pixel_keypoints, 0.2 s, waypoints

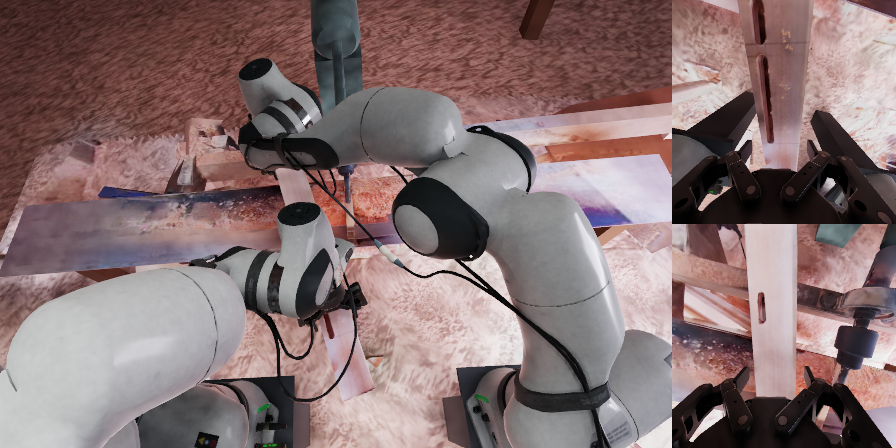R -119 -140 1007, 10 44 89, 95 -30 4, 89. L 1 221 823, 17 68 72, 95 -30 6, 90. Camera 910, -9 -45 -89

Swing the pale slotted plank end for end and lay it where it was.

R447388510436438508476419509 L490603500523634500477657500
